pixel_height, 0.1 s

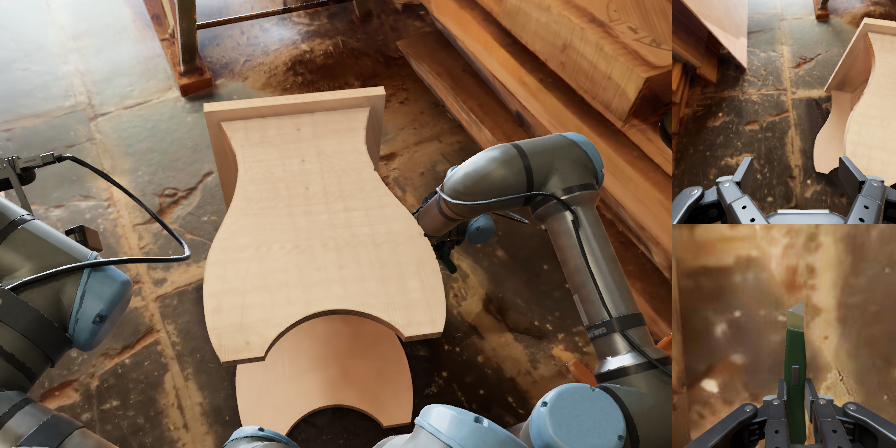R 308 1382 997, 0 100 0, 92 0 40, 21. L -370 635 441, -17 87 46, 93 -1 36, 87. Camera 1417, 0 78 62, 100 0 0

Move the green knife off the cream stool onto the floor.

R443254031500500500479
